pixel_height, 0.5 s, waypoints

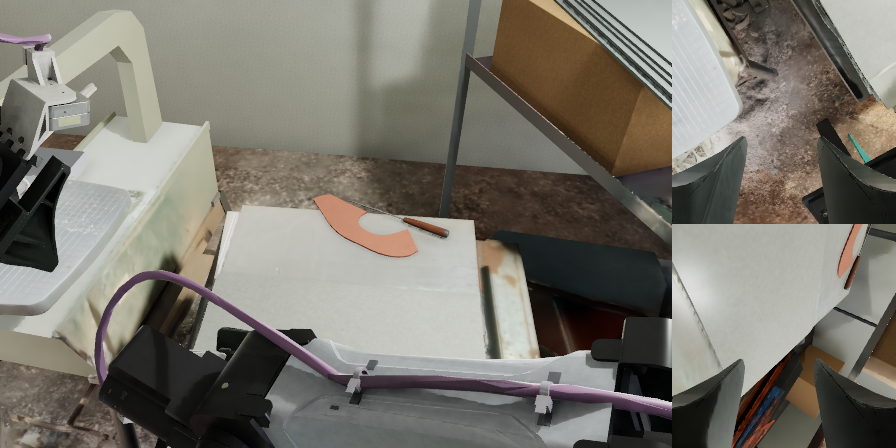R -19 531 327, 9 67 74, 9 -74 66, 52. L -294 428 411, 36 85 39, 75 -1 -66, 53. Camera 666, 0 70 71, 100 0 0

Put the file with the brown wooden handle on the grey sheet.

R352305145470498541501 L035243237500500500501
